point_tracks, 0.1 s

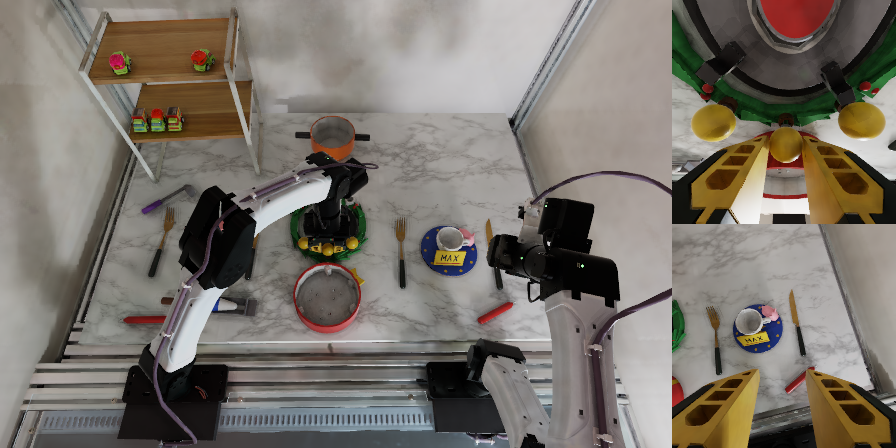R 338 57 727, 11 -3 99, 97 20 -10, 42. L -19 56 887, 0 63 77, 100 1 -1, 29. Camera 850, 1 -50 -86
0: (537.4, 262.1, 0.607)
1: (494.7, 250.4, 0.730)
2: (527.6, 257.1, 0.724)
10: (326.8, 214.7, 0.795)
11: (338.2, 248.1, 0.887)
12: (317.4, 247.8, 0.888)

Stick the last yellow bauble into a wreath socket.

0: (537.3, 262.0, 0.608)
1: (494.5, 250.3, 0.730)
2: (527.8, 257.1, 0.724)
10: (327.1, 215.9, 0.800)
11: (337.2, 248.8, 0.893)
12: (319.1, 248.7, 0.894)
